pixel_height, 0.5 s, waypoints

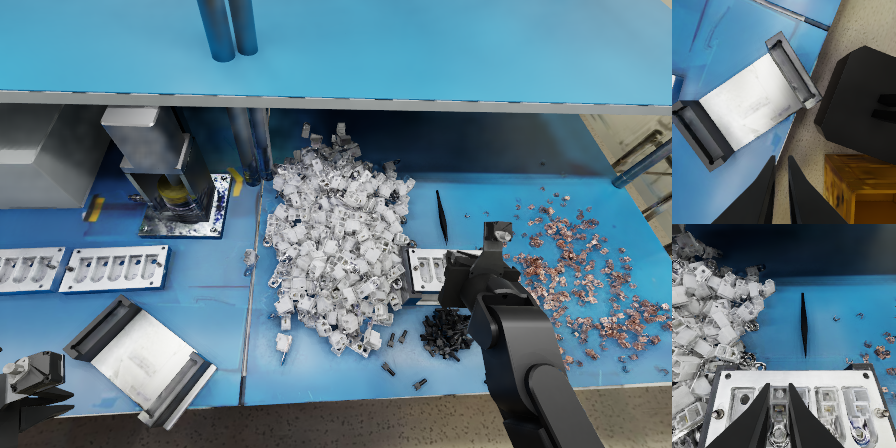R 235 456 214, -1 58 82, 100 0 0, 13. L -273 420 1, 31 94 14, 41 0 -91, 9. Camera 553, 7 86 51, 100 -8 0

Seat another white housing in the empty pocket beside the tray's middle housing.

R450258093499499500487 L059405133500500500499
